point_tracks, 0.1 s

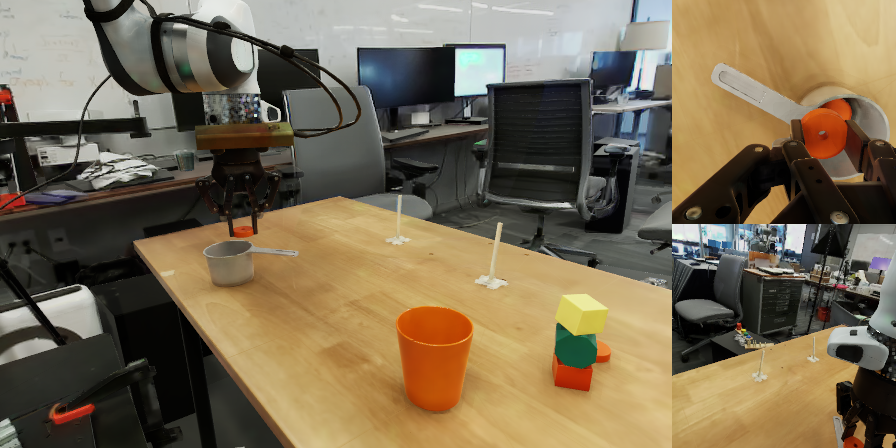R -158 7 722, 2 96 29, -96 10 -27, 36. Camera 313, -5 -95 -30
0: (236.9, 157.2, 0.688)
1: (259.5, 226.3, 0.730)
2: (226.1, 229.6, 0.715)

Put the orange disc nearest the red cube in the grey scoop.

0: (223.3, 159.2, 0.695)
1: (238.5, 228.1, 0.733)
2: (226.3, 229.7, 0.728)
